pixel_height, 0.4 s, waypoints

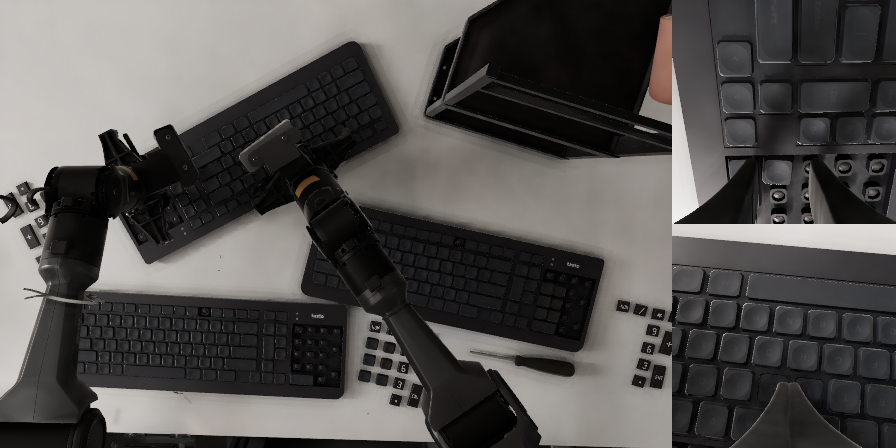R -82 847 23, -33 84 43, 80 0 60, 0. L -279 840 -30, 1 100 -1, 44 -1 -90, 30. Camera 872, -2 99 -10, 100 2 0

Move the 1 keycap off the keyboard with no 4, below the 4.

R299159000496500497500 L157187018499498501501
